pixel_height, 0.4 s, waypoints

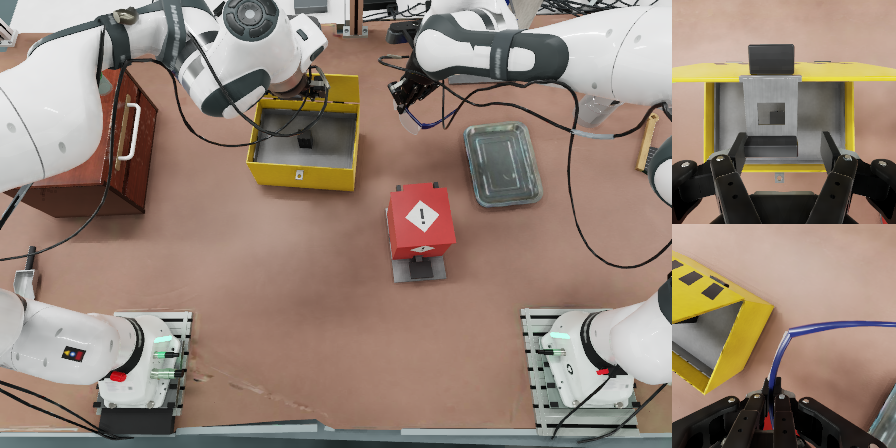R 122 832 575, -25 96 -10, 90 27 35, 8. L -116 720 535, 3 93 36, 99 1 -10, 66. Camera 1038, -4 95 32, 100 5 0

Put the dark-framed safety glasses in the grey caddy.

R403108206500500500492 L294146222498500499499
